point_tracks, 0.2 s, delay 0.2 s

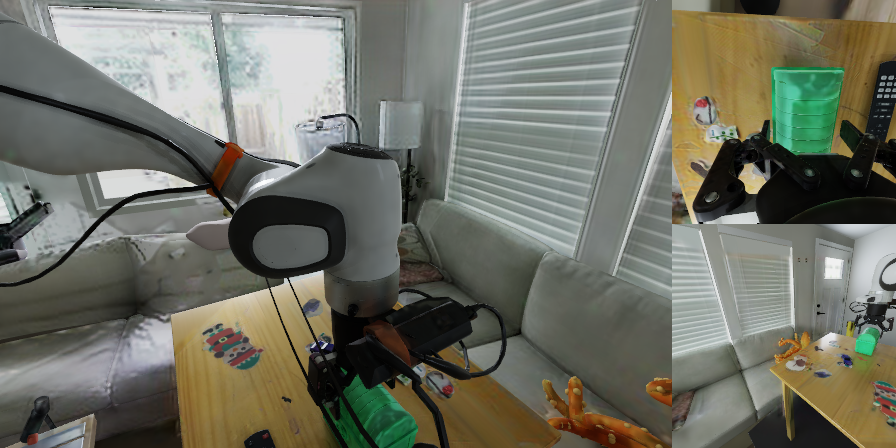R 38 245 463, 4 93 37, -86 22 -45, 88. Camera 480, -2 -93 -37
0: (362.0, 330.1, 0.418)
1: (393.6, 382.2, 0.487)
2: (329.4, 418.0, 0.439)

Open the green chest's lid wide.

0: (364.6, 328.2, 0.416)
1: (383.5, 388.3, 0.476)
2: (342.6, 409.8, 0.445)
